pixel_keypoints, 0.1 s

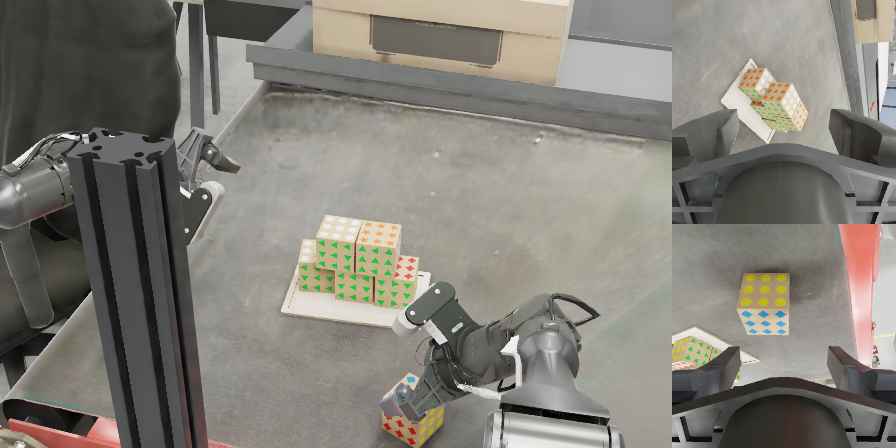R 95 184 1111, -49 34 80, -65 47 -60, 86. L -160 -34 1199, 53 9 84, 49 -84 -22, 85. Camera 913, 0 -81 -59

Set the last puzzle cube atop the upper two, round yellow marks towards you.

R638706500599711499543787491 L311443503397405502357516503
